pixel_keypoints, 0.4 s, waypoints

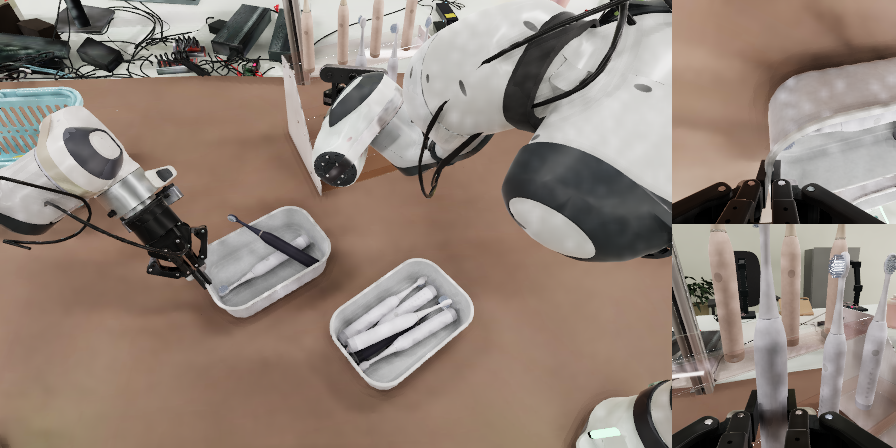R 52 -297 936, 15 -61 78, 99 12 -10, 24. L -245 103 800, 53 77 35, 79 -60 11, 7. Camera 769, 0 -59 -80

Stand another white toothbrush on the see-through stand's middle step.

R513335531515298523524299526 L326509500373578499365588500
